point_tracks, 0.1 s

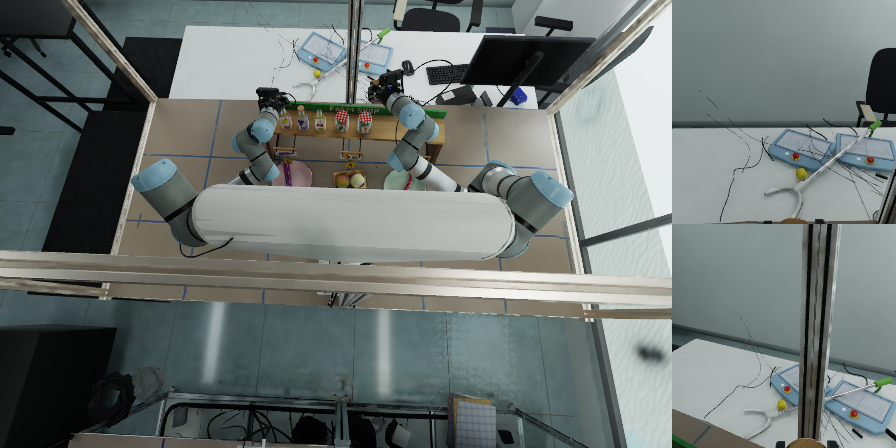R 161 -568 1208, -32 -68 65, 93 -34 10, 31. L -254 -562 1308, 6 -74 67, 100 5 -4, 31. Camera 1540, -1 -29 -96
0: (388.7, 95.4, 1.130)
1: (369.9, 85.3, 1.206)
2: (381.6, 81.6, 1.211)
10: (272.3, 108.7, 1.228)
11: (283.7, 95.7, 1.307)
12: (272.1, 95.3, 1.309)

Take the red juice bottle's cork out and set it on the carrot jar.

0: (388.7, 95.4, 1.130)
1: (371.5, 84.8, 1.206)
2: (380.1, 82.0, 1.210)
10: (272.4, 108.0, 1.223)
11: (282.5, 94.9, 1.302)
12: (273.8, 94.5, 1.304)
